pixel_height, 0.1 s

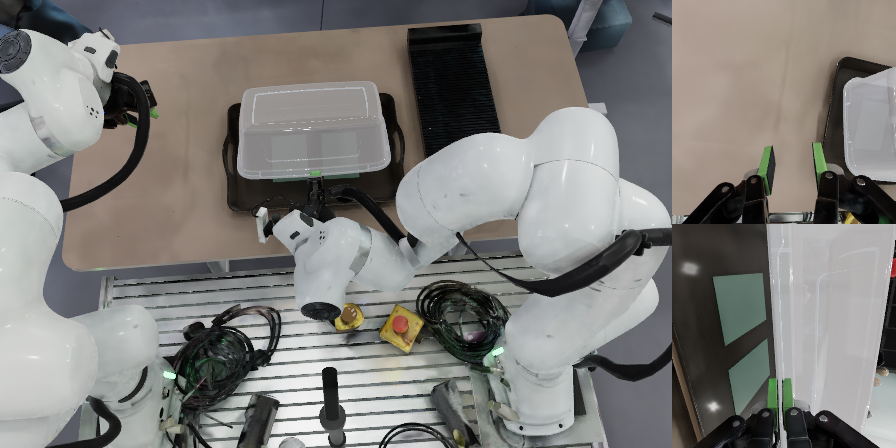R -63 1097 600, -6 35 94, -3 -94 34, 7. L -394 971 671, 21 92 32, 89 -31 32, 39. Camera 1327, -2 91 41, 100 2 0

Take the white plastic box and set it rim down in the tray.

R316186205501500500493 L143116356500500500501
